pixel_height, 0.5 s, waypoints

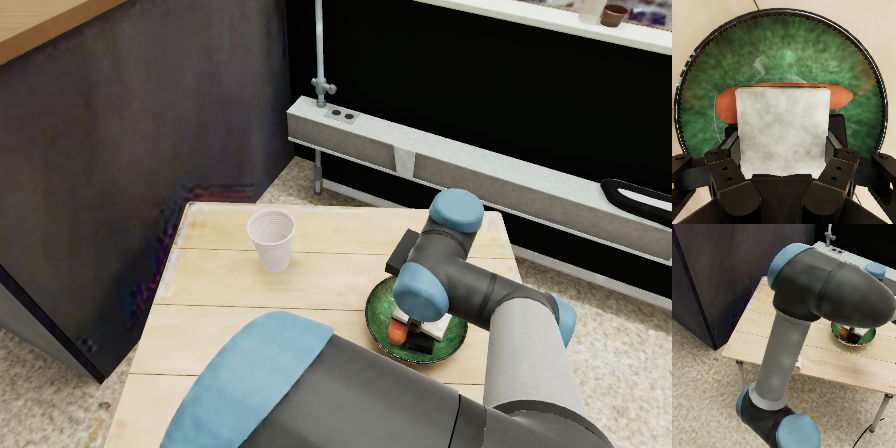R 187 752 438, 0 100 0, 50 1 87, 68. Camera 822, 2 75 66, 100 -2 0

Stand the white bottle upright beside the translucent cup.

R424310078500500500517
